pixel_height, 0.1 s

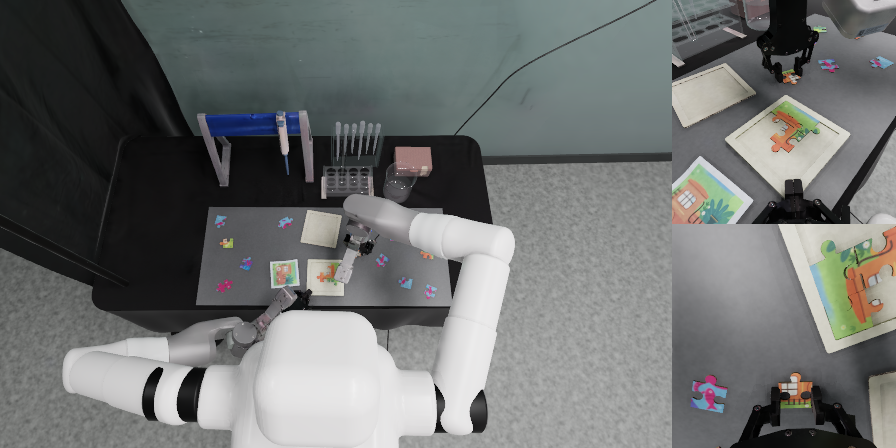R 74 1172 392, 0 100 0, -92 0 38, 28. L -74 1168 256, 64 47 61, 69 0 -72, 0. Camera 1186, 1 93 38, 100 -1 0

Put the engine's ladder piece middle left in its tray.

R356250021500498500493 L308294018
